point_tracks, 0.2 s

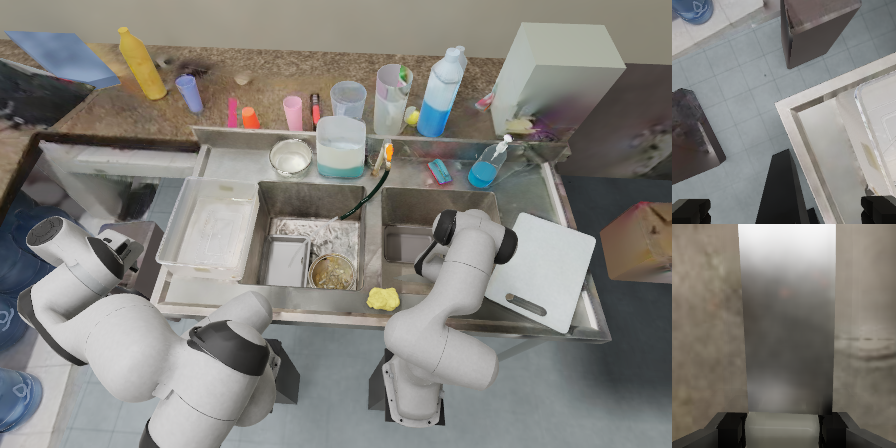R 477 238 1546, 6 52 85, 5 -86 52, 37. L -553 154 931, 0 50 87, 43 -78 45, 78. Camera 1195, 0 -50 -87
0: (453.5, 268.0, 1.444)
1: (448.1, 285.9, 1.531)
2: (446.7, 273.4, 1.561)
10: (94.3, 264.9, 0.827)
11: (134.5, 267.7, 0.953)
12: (107.9, 300.3, 0.909)

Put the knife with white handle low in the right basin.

0: (454.0, 268.3, 1.443)
1: (448.7, 287.3, 1.529)
2: (447.0, 271.6, 1.564)
10: (94.3, 265.0, 0.827)
11: (134.5, 267.8, 0.953)
12: (107.9, 300.3, 0.909)
